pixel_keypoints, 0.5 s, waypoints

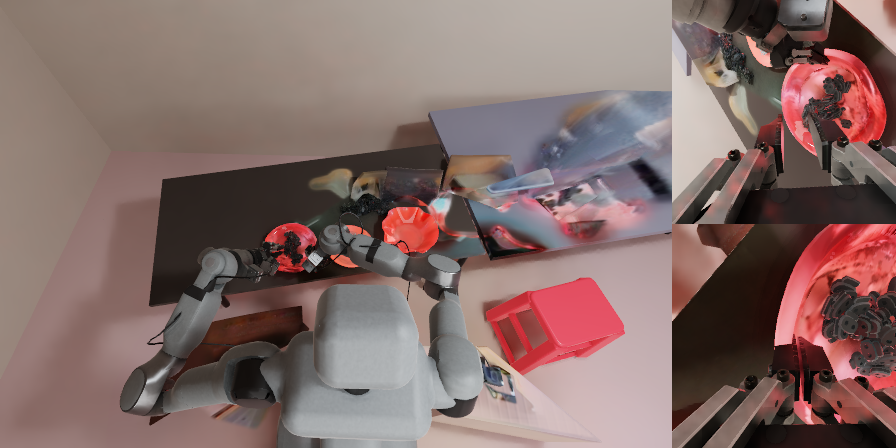R -109 146 1434, -34 28 90, -75 -66 -7, 5. L -191 89 1257, 43 -12 90, -42 85 31, 21. Camera 1328, 0 -52 -85

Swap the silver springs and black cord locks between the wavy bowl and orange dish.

R482545501474555500472552501 L425548500444547501449529499
